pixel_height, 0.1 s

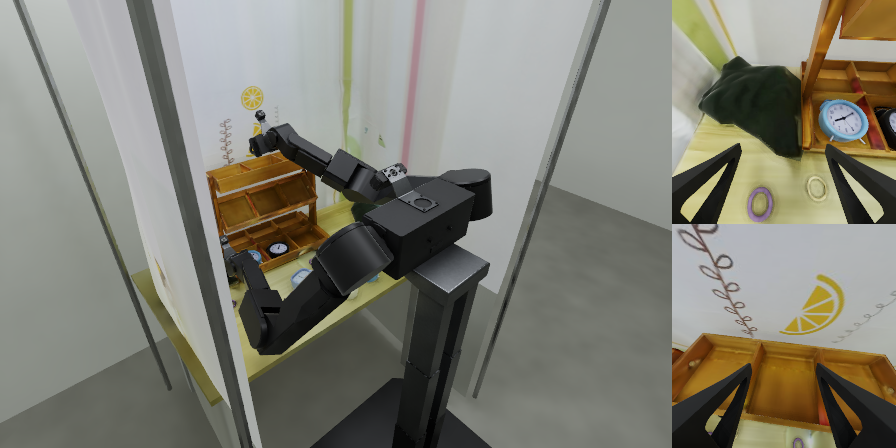R -269 590 1349, -56 54 63, 74 -3 68, 74. L -386 935 1098, -50 61 61, 78 0 63, 97. Base. Camera 1045, 0 56 83, 100 0 0

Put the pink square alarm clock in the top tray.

R260150437494501496501 L227267110500500500501
